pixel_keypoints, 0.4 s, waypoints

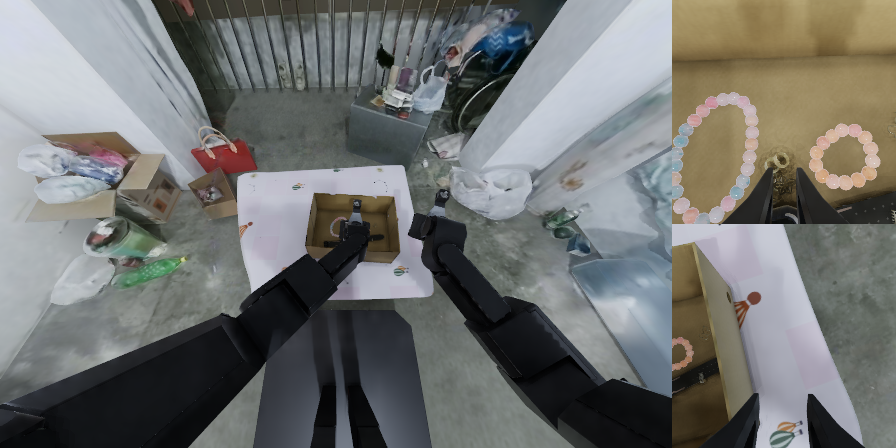R 263 13 576, 16 -2 99, 95 28 -15, 29. L 67 14 731, 3 -10 99, 100 9 -3, 14. Base. Camera 688, 0 -50 -87

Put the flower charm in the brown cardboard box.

R599510500576502501595511499 L519510517519505515515504514 B500500500
